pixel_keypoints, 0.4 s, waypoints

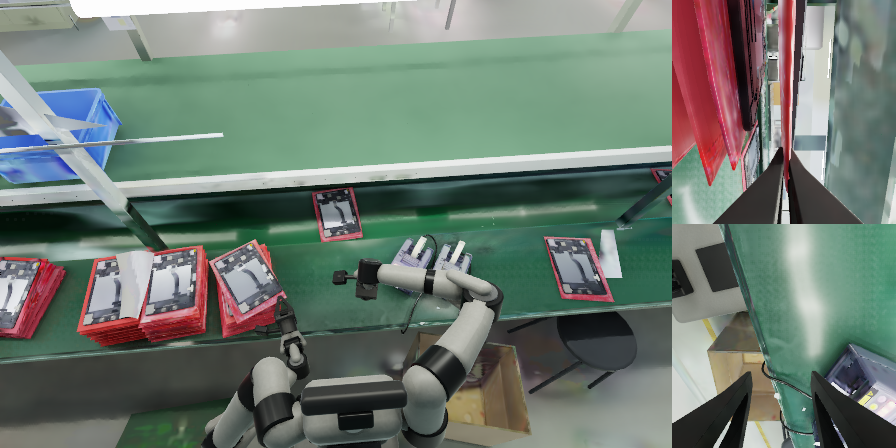R 100 229 1173, 1 56 83, 13 -82 55, 44. L -199 268 1252, -33 -77 54, -2 -56 -82, 2. Camera 1303, -2 -56 -83

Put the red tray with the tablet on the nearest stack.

R532578500529617498530587502 L455662515445616519446617512
